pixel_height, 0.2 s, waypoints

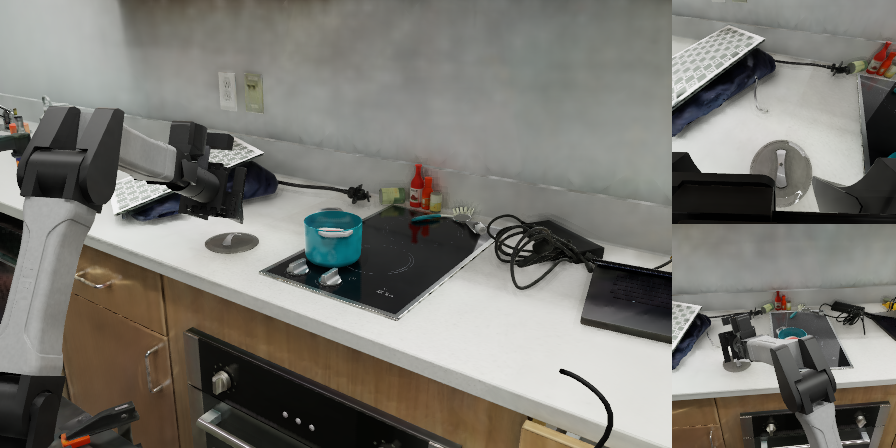R -226 402 1106, 25 47 85, 96 0 -28, 74. Camera 469, 0 35 94, 100 0 0

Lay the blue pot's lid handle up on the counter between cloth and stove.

R219213081501500500500
